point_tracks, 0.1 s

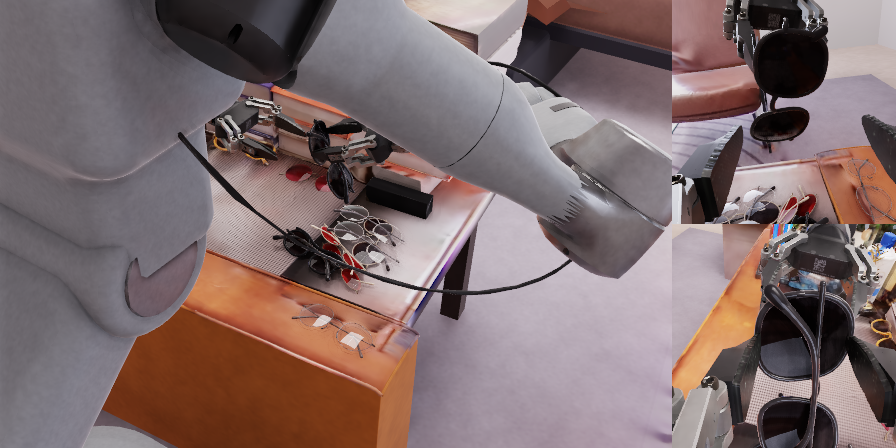R -17 -121 1135, -84 5 53, 34 -71 61, 54. L -72 -121 1175, 83 45 -34, -55 52 -65, 71. Camera 864, 1 -78 -63
0: (396.1, 133.5, 1.071)
1: (315.3, 159.1, 1.112)
2: (333.0, 126.5, 1.158)
10: (227.9, 114.0, 1.216)
11: (270.9, 159.3, 1.146)
12: (305.9, 132.2, 1.205)

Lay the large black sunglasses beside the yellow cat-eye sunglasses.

0: (394.4, 136.6, 1.058)
1: (311.8, 141.4, 1.101)
2: (331.4, 120.2, 1.138)
10: (228.3, 114.4, 1.215)
11: (271.4, 159.8, 1.145)
12: (306.2, 132.8, 1.204)
